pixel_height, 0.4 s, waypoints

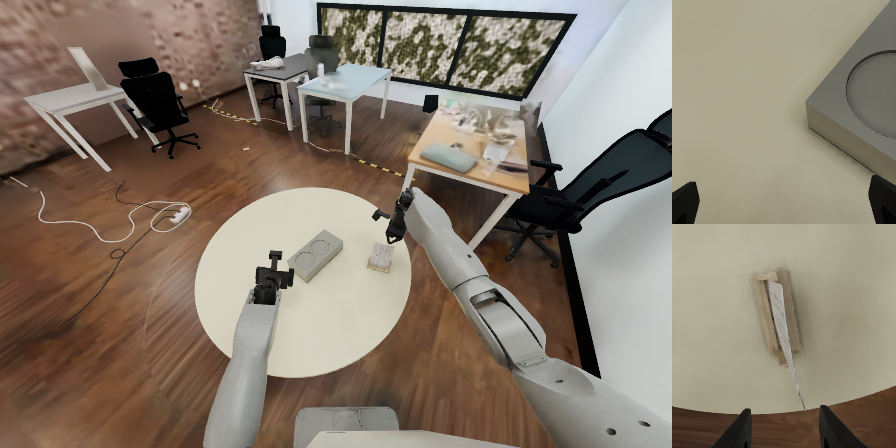R 232 698 541, -14 99 -3, 45 9 89, 35. L -225 760 426, -8 65 76, 99 14 -1, 89. Base. Camera 893, 1 75 66, 100 -1 0

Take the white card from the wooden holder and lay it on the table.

R388238192489487497501 L278271133500500500500 B500500500
